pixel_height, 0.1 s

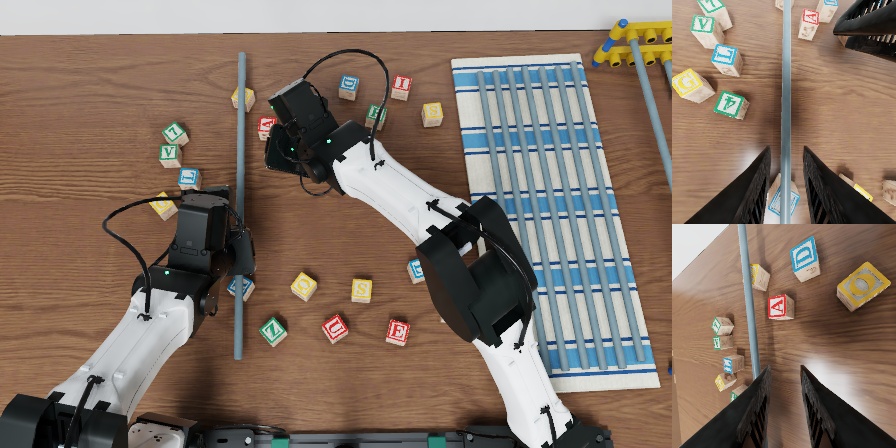R -91 848 445, -42 81 41, 88 47 -1, 30. L -163 846 296, 8 82 57, 99 -13 5, 31. Camera 925, 0 94 35, 100 0 0

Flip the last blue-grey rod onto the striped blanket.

R261146091502498508501 L232238079500500500501
